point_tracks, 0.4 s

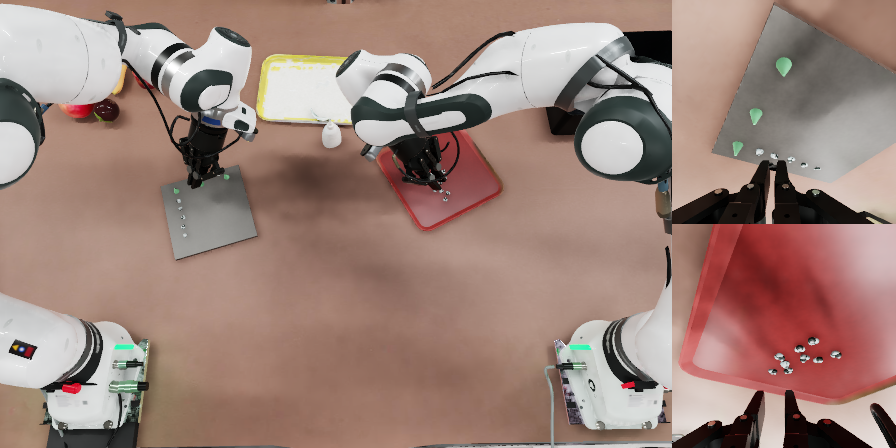R 234 -98 1088, 60 59 54, 51 -80 31, 20. L -323 -97 1078, -39 68 63, 72 65 -26, 9. Camera 1045, -1 -35 -94
0: (410.5, 146.4, 1.023)
1: (433.5, 188.4, 1.081)
2: (441.3, 174.8, 1.094)
10: (205.9, 140.0, 1.003)
11: (198.8, 185.3, 1.075)
12: (190.8, 177.5, 1.082)

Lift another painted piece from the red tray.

0: (409.4, 146.5, 1.028)
1: (433.9, 187.4, 1.086)
2: (441.2, 173.8, 1.098)
10: (209.3, 144.6, 1.015)
11: (200.9, 187.9, 1.087)
12: (195.2, 182.5, 1.092)
